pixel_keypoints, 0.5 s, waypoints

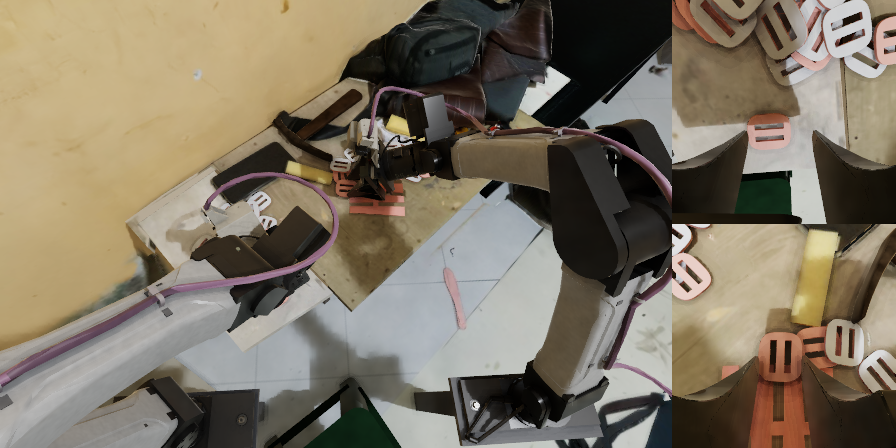R 32 -80 703, -89 15 44, 4 -92 39, 36. L -107 101 593, -22 -2 98, 84 -52 18, 56. Camera 619, 3 -45 -89

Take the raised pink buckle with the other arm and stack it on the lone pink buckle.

R565456344503451395508438374 L418478457452494465410534458
